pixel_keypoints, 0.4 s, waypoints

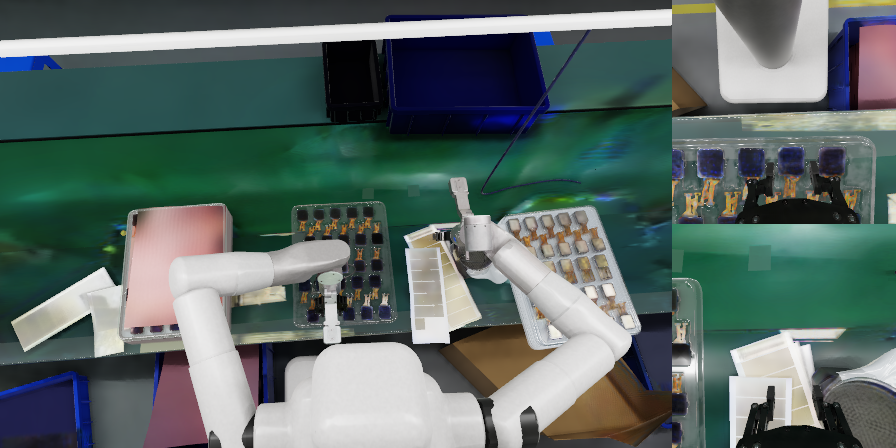R 316 34 1251, -3 4 100, 100 -5 3, 43. L -14 247 1233, 1 60 80, -100 7 -3, 41. Camera 1271, 0 -38 -93

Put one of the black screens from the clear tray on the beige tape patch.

R623517500601518500619517500 L494604516483634515507632515
